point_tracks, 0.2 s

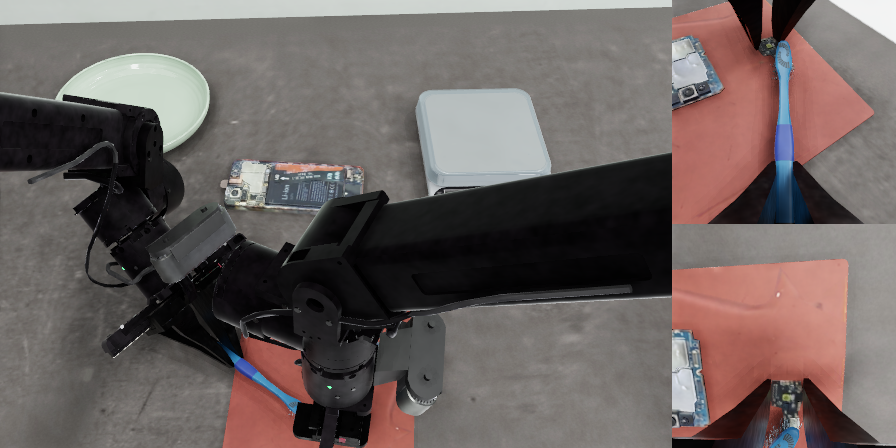R 0 177 626, 0 63 78, -16 77 -62, 19. L -104 124 663, 58 80 15, -62 56 -55, 10. Camera 612, 0 -63 -78
0: (335.9, 355.8, 0.532)
1: (338.9, 399.8, 0.638)
2: (332.2, 439.9, 0.614)
10: (150.0, 253.8, 0.645)
11: (216.7, 362.9, 0.655)
12: (238.4, 342.7, 0.671)

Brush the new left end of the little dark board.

0: (335.7, 355.5, 0.532)
1: (338.4, 402.2, 0.636)
2: (332.6, 437.1, 0.615)
10: (147.7, 259.6, 0.640)
11: (218.0, 365.9, 0.655)
12: (232.9, 352.0, 0.665)
